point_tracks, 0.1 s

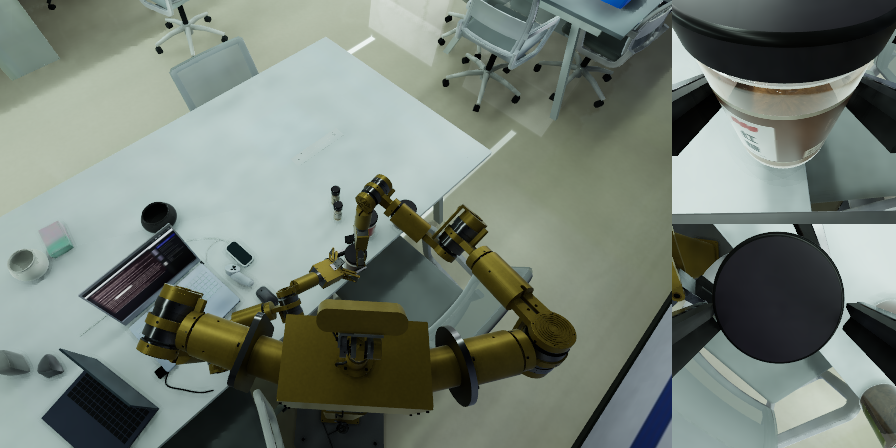R 83 116 1414, -1 48 88, -5 -88 48, 91. L 81 137 1461, 64 -21 74, 64 68 -36, 83. Camera 1423, 1 -48 -88
0: (359.9, 240.5, 1.309)
1: (359.1, 268.2, 1.387)
2: (356.7, 241.4, 1.441)
10: (337.0, 268.1, 1.373)
11: (365.4, 268.4, 1.443)
12: (348.1, 249.8, 1.480)

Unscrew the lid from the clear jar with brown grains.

0: (356.9, 241.0, 1.307)
1: (356.3, 268.7, 1.385)
2: (353.8, 241.9, 1.439)
10: (337.0, 268.1, 1.373)
11: (361.8, 264.6, 1.450)
12: (351.5, 253.4, 1.472)
